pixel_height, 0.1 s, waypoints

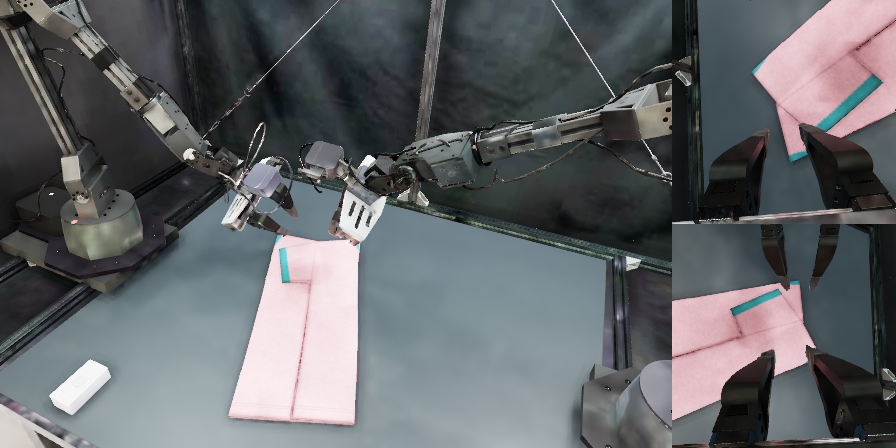R 10 468 668, -46 76 45, 31 -34 89, 31. L -83 523 748, 72 69 4, -42 48 -77, 31. Camera 588, 1 57 82, 100 -2 0

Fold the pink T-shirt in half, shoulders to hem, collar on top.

R340233090492487503499 L290221063492494496499
